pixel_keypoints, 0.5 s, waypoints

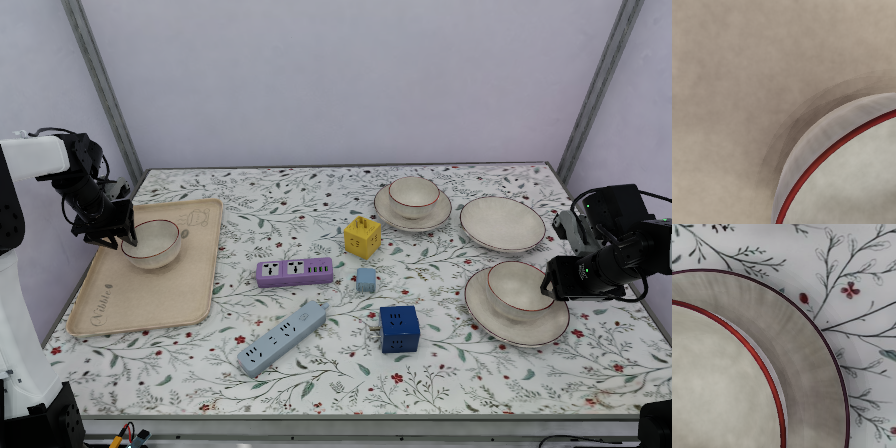R 389 114 728, -8 38 92, 100 2 8, 44. L -438 38 858, 10 62 78, 99 -16 1, 39. Camera 654, -2 -75 -66

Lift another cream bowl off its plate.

R756566535697590532727590533 L240440442292497452260505452
